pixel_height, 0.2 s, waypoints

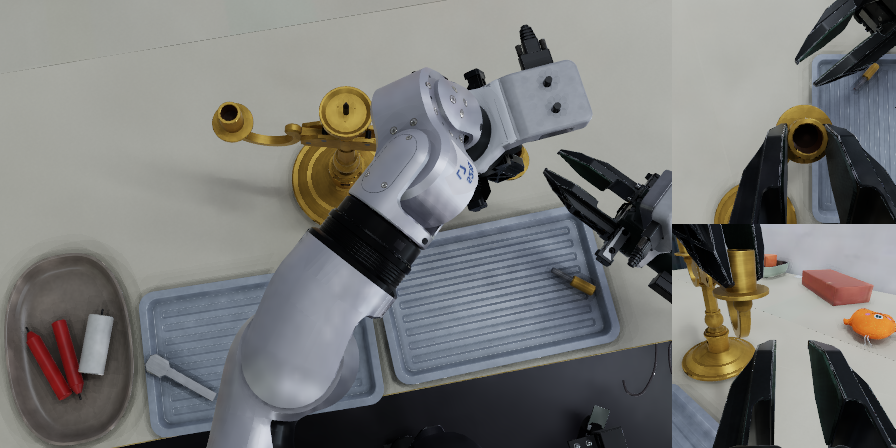R 199 696 213, -78 1 62, 62 0 78, 18. L 145 659 214, 53 84 12, 24 -2 -97, 20. Camera 822, 0 97 23, 100 0 0

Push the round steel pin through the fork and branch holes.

R562169126500500500499 L504153161500499501487
